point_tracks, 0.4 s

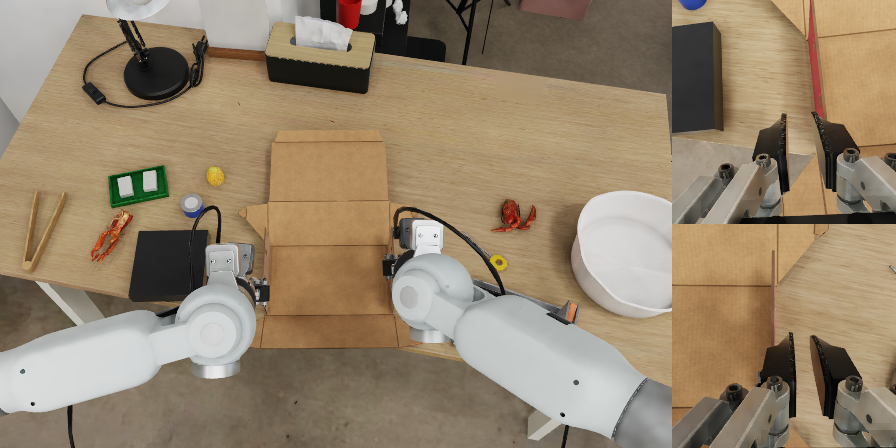R 122 61 1030, 4 -4 100, 100 -2 -4, 14. L -149 99 1007, -3 -4 100, 100 1 3, 15. Camera 1049, 0 -48 -88
0: (413.6, 267.7, 0.910)
1: (397.1, 259.8, 1.030)
2: (417.2, 259.3, 1.029)
10: (237.3, 294.2, 0.887)
11: (257.7, 282.8, 1.008)
12: (236.5, 282.6, 1.007)

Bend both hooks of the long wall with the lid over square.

0: (425.3, 243.3, 0.939)
1: (411.2, 239.2, 1.060)
2: (422.6, 239.1, 1.059)
10: (223.3, 268.4, 0.911)
11: (240.3, 260.6, 1.031)
12: (228.6, 260.6, 1.031)
